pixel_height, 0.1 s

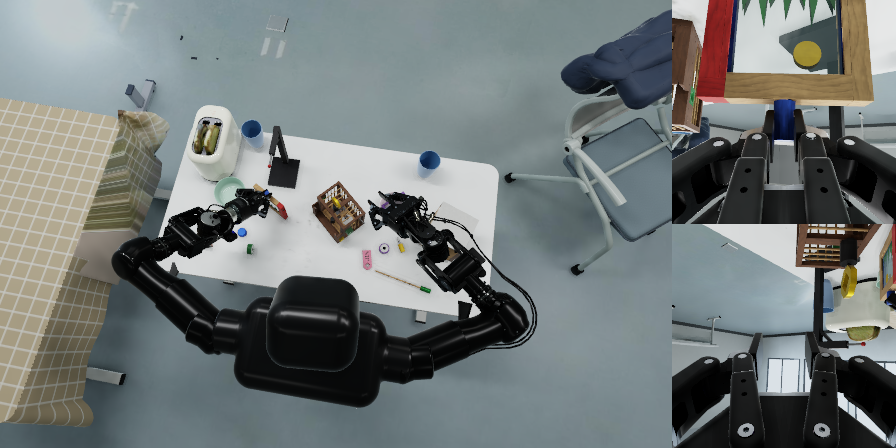R 110 1154 413, -50 53 69, -79 4 -61, 38. L -242 1292 480, 52 60 61, -77 2 64, 16. Camera 1444, -1 96 28, 100 1 0

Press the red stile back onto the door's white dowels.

R376199290500500500501 L267195148500499499526
